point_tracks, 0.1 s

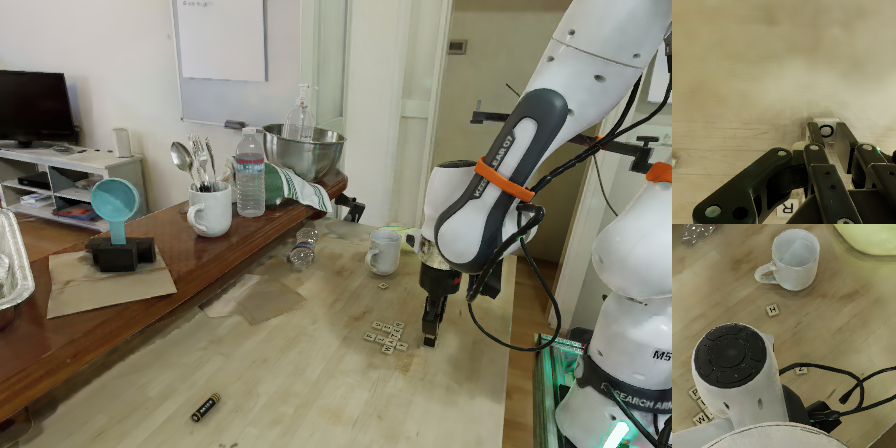R 184 220 809, -4 92 39, -39 34 -86, 17. Camera 518, 5 -92 -38
0: (439.4, 283.6, 0.763)
1: (432.5, 331.6, 0.825)
2: (428.8, 342.6, 0.793)

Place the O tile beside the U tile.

0: (431.5, 268.8, 0.760)
1: (424.3, 320.6, 0.814)
2: (422.1, 326.2, 0.797)
